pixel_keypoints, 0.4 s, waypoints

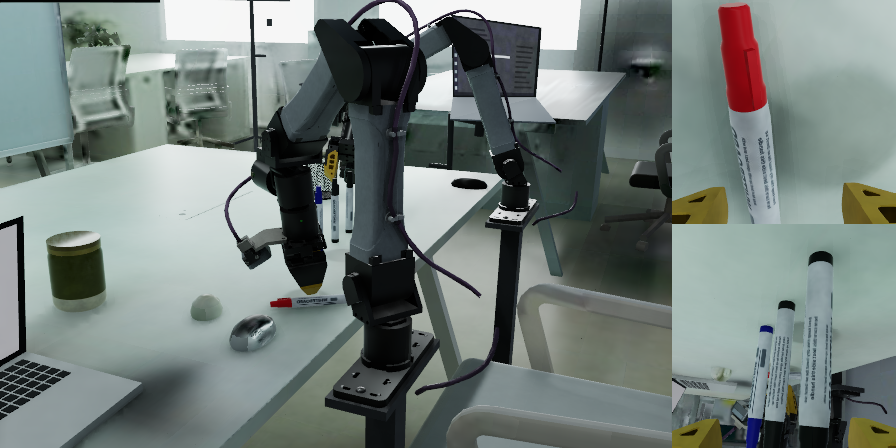R 21 -98 1534, -16 88 -45, 99 14 -9, 45. L -45 93 1152, 11 91 39, -16 -37 91, 40. Camera 468, 0 -96 -29

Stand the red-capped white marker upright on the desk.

R521362499500427499526432499 L462504504472596497478617500
